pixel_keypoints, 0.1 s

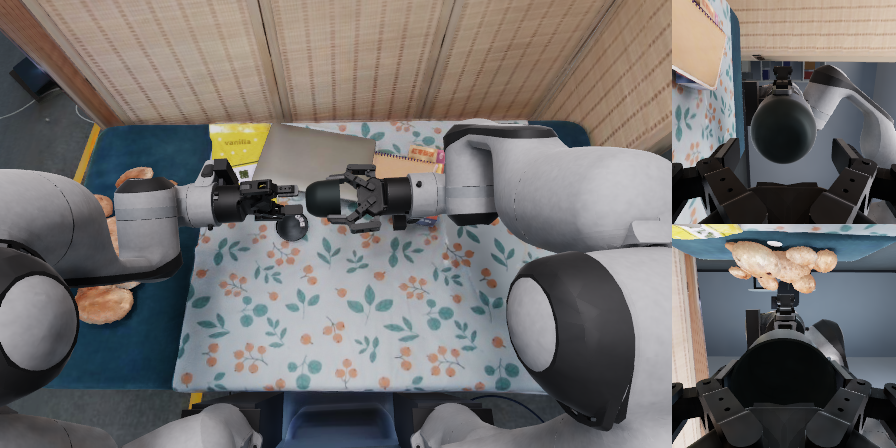R -10 -50 733, -100 5 1, 4 93 -37, 75. L -78 -46 728, 100 -5 1, -1 -37 -93, 81. Camera 896, -2 -36 -93

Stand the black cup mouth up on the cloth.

R559463488499454496500491516 L393469503452457542454475488
